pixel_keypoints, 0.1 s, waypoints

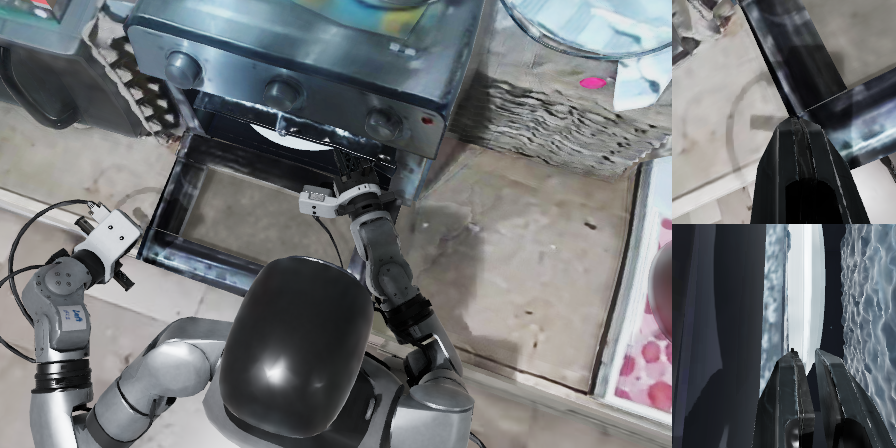R 5 -125 916, -32 -88 36, 0 -38 -92, 8. L -299 12 901, 33 -42 84, 71 70 8, 0. Camera 950, 0 -28 -96

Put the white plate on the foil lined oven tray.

R529479498503381493503371501 L248569500308519500298505500
